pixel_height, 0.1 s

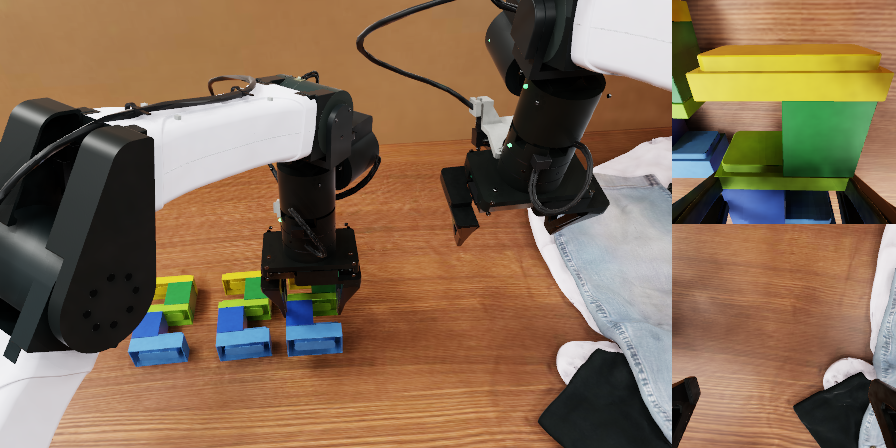R 166 380 411, -2 98 17, 99 0 12, 93. L -43 488 404, -2 99 -12, 100 3 7, 61. Camera 543, -2 66 75, 100 3 0

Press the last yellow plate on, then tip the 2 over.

R506230163500500500501 L314301053503499498489
